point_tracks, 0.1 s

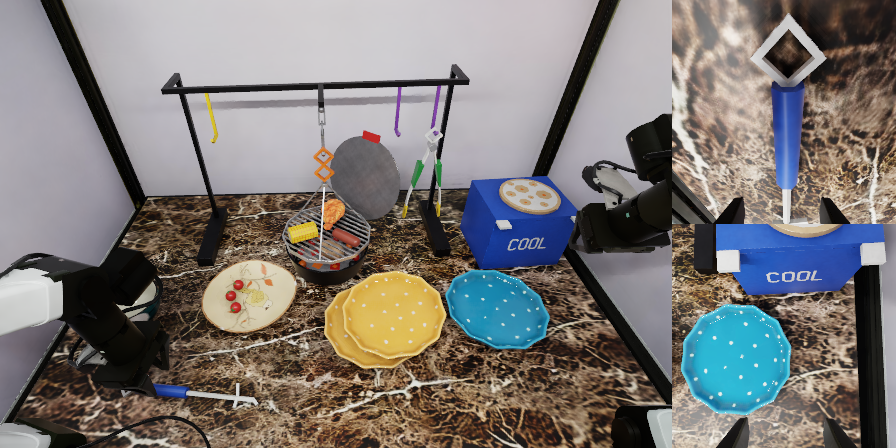R 411 30 616, 0 34 94, 100 -2 0, 45. L -300 257 632, 21 76 61, 12 -64 76, 44. Camera 659, -2 -76 -65
0: (645.7, 215.5, 0.503)
1: (569.1, 242.8, 0.616)
2: (609.4, 242.1, 0.616)
10: (115.4, 336.7, 0.559)
11: (165.0, 360.8, 0.657)
12: (146.4, 397.5, 0.608)

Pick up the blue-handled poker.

0: (645.7, 215.4, 0.503)
1: (569.0, 242.9, 0.616)
2: (609.5, 242.1, 0.616)
10: (116.6, 336.6, 0.562)
11: (166.5, 360.7, 0.659)
12: (148.3, 397.4, 0.610)
